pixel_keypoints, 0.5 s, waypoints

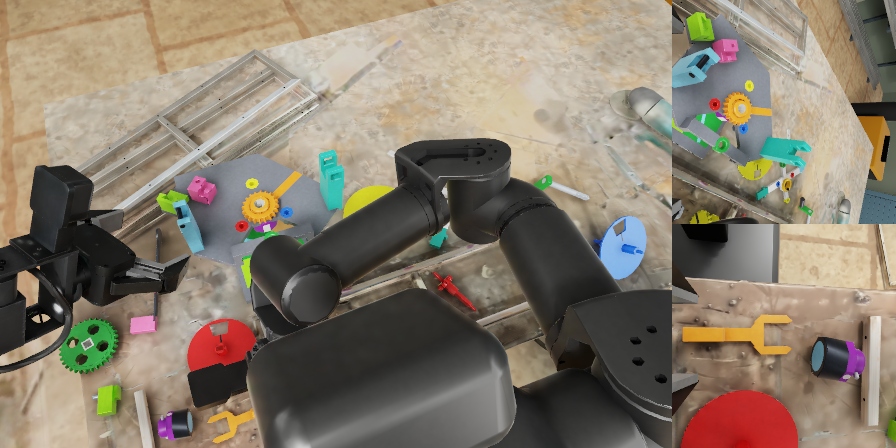R -113 276 785, -29 58 76, -37 -80 47, 54. L -222 17 631, 46 -28 84, 83 48 -29, 107. Camera 877, 0 -52 -86

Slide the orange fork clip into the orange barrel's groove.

R462718536430800502417737500 L243570500
